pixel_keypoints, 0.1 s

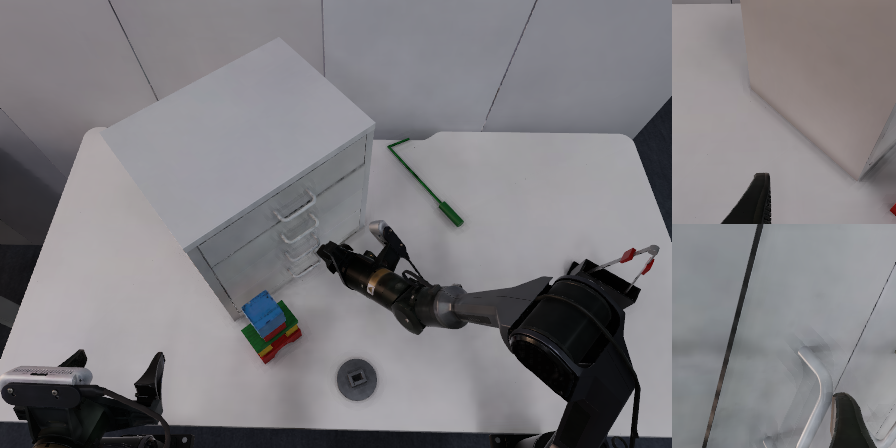R -10 61 843, -61 -29 73, 52 55 65, 35. L -285 182 585, 4 -51 86, 100 2 -3, 99. Camera 892, -1 -48 -88

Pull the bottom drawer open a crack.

R535594515485548512500575514 L233835500328709500239705500
